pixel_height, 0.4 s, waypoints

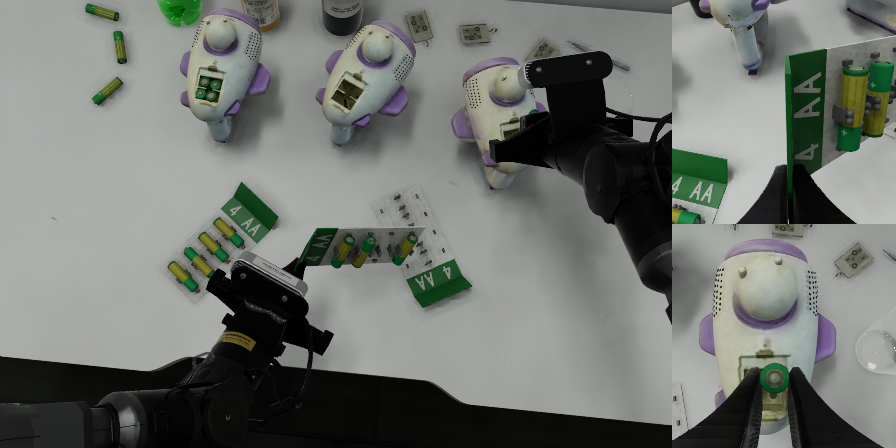R 227 681 296, -9 81 57, 98 -2 18, 13. L -47 733 137, 34 60 73, 87 10 -48, 1. Camera 863, 0 97 25, 100 0 0

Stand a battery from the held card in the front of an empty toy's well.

R532127168500500500493 L295271130500500500499
